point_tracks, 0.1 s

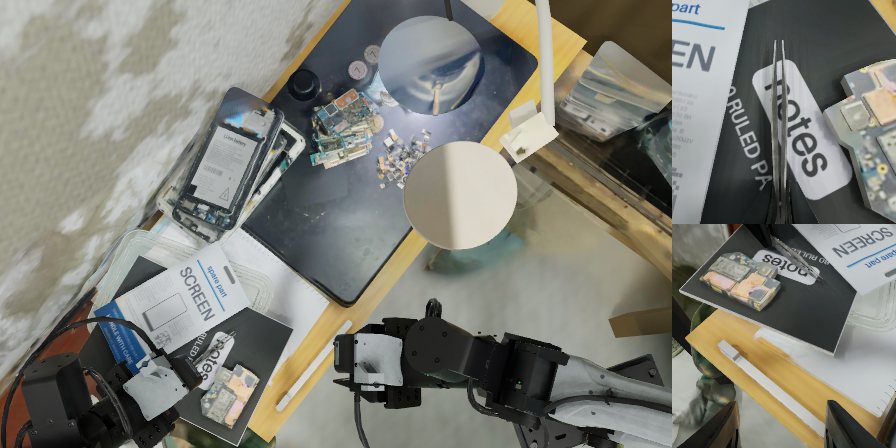R 11 171 848, -82 12 57, -1 -98 19, 42. L -202 197 892, 49 -27 83, 63 76 -12, 7. Camera 960, 0 -18 -98
0: (431.9, 362.3, 0.780)
1: (345.0, 388.7, 0.842)
2: (344.5, 337.3, 0.854)
10: (110.0, 423.6, 0.793)
11: (186.9, 384.3, 0.891)
12: (174.2, 367.8, 0.894)

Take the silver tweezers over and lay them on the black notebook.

0: (431.9, 362.4, 0.780)
1: (345.0, 388.9, 0.842)
2: (344.4, 337.4, 0.854)
10: (109.1, 423.8, 0.795)
11: (185.7, 384.6, 0.893)
12: (173.2, 368.5, 0.896)
